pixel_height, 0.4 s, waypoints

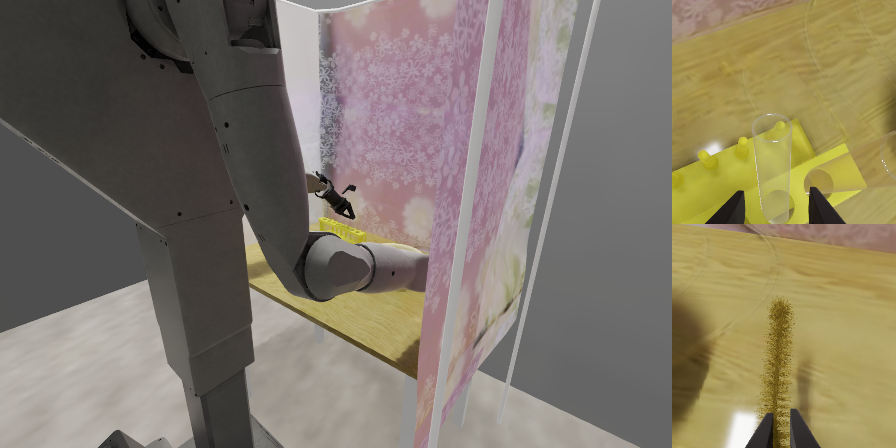R 350 522 939, 43 49 76, 87 2 -50, 8. L 68 460 1355, 69 73 2, 23 -19 -95, 30. Base. Camera 610, 0 34 94, 100 0 0

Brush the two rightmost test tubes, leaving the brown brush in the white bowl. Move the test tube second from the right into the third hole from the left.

R444276088500500500492 L351221128499500501501
